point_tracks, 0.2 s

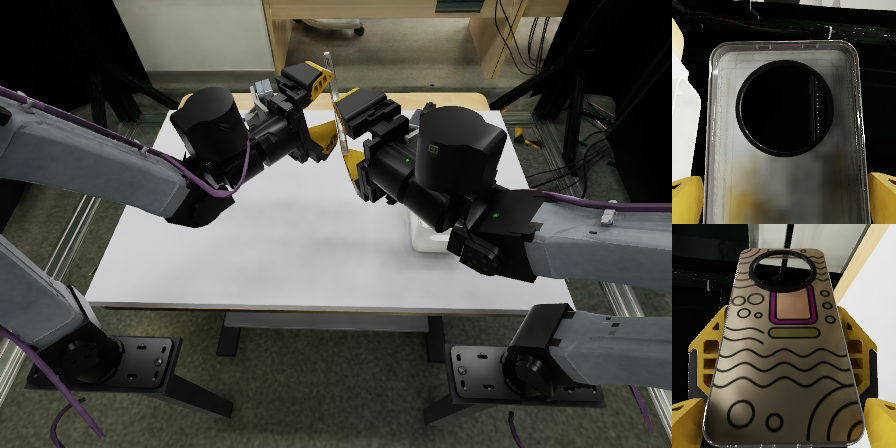R 16 -125 470, -58 -60 55, 16 58 80, 77. L -10 -181 515, 75 -60 29, -14 -57 -81, 77. Camera 625, -2 -56 -83
0: (408.9, 178.4, 0.404)
1: (342.3, 101.3, 0.432)
2: (352.1, 158.1, 0.509)
10: (264.3, 145.0, 0.479)
11: (323.9, 72.1, 0.476)
12: (334.0, 128.2, 0.554)

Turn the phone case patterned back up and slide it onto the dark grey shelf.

0: (407.9, 177.7, 0.403)
1: (343.1, 114.0, 0.446)
2: (348.4, 146.9, 0.491)
10: (264.2, 144.3, 0.477)
11: (326.2, 84.0, 0.489)
12: (332.6, 116.6, 0.534)
